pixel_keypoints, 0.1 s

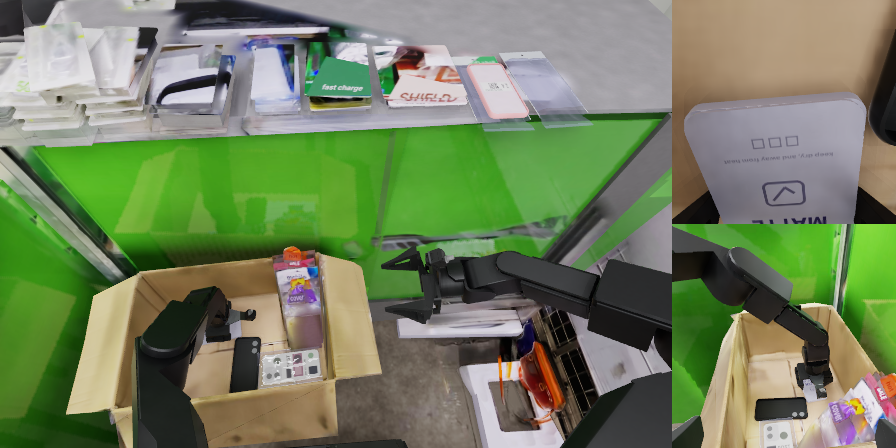R 104 122 721, -98 11 14, -1 -80 60, 89. L -348 319 1128, -13 57 81, 14 82 -55, 69. Camera 1140, 3 -56 -83

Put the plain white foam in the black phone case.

R615578491554629490549548492 L381630480386671485387633480
